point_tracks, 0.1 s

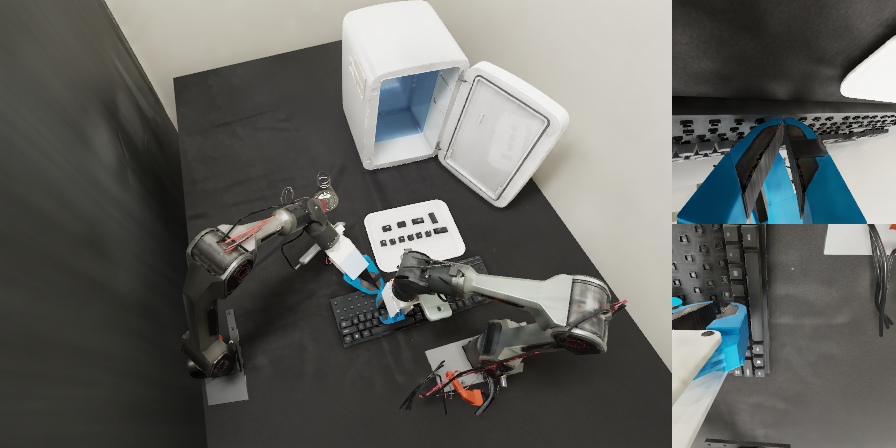R 123 222 921, 1 48 88, 29 84 -46, 19. L 109 170 958, 58 68 45, 72 -68 11, 0. Camera 955, -2 -48 -88
0: (389.6, 296.2, 0.816)
1: (381.3, 303.2, 0.930)
2: (386.5, 317.6, 0.912)
10: (351.8, 259.1, 0.904)
11: (379.4, 285.1, 0.959)
12: (374.1, 290.3, 0.957)

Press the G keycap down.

0: (388.2, 294.9, 0.813)
1: (381.0, 302.7, 0.927)
2: (386.3, 316.9, 0.908)
10: (351.7, 262.3, 0.920)
11: (377.4, 288.1, 0.978)
12: (372.2, 293.2, 0.975)
